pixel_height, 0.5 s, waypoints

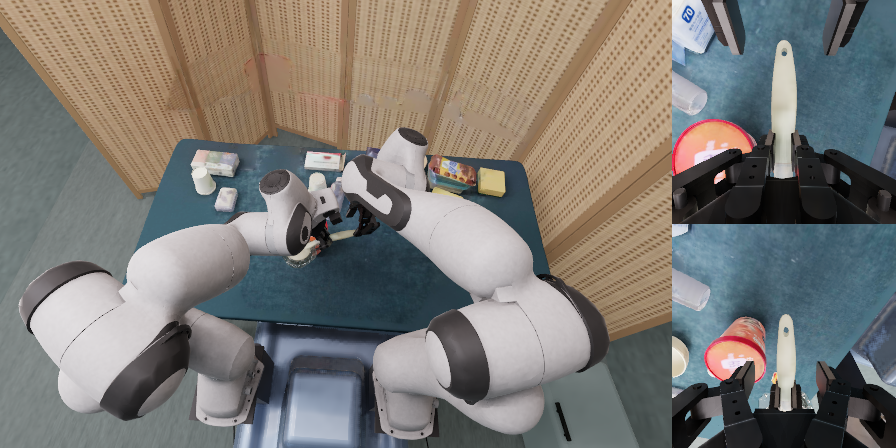R 69 878 515, -32 94 -10, 31 0 -95, 55. L -8 921 491, 33 94 10, 30 -1 -95, 13. Camera 1131, 2 86 50, 100 -2 0

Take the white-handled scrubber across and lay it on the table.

R349232209500500500500 L327238210500500500487
